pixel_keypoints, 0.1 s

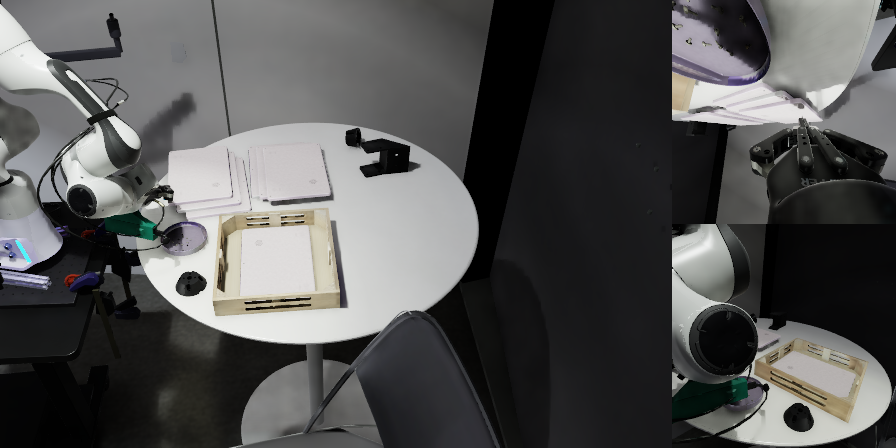R -451 -91 1556, 24 -12 96, -96 -20 21, 2. Camera 1006, 0 -76 -65

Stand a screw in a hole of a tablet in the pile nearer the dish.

R309462506336458507332457506
